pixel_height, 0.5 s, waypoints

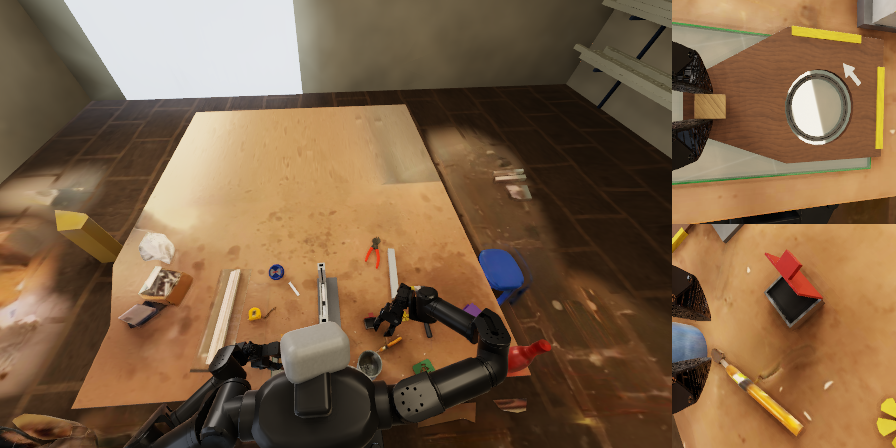R 192 1205 350, -26 93 -25, 86 10 -50, 32. L -256 1283 248, 42 91 3, 8 0 -100, 20. Camera 1307, 0 78 63, 100 1 0

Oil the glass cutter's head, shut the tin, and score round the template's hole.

R382345068498568485499 L280362022499499501490
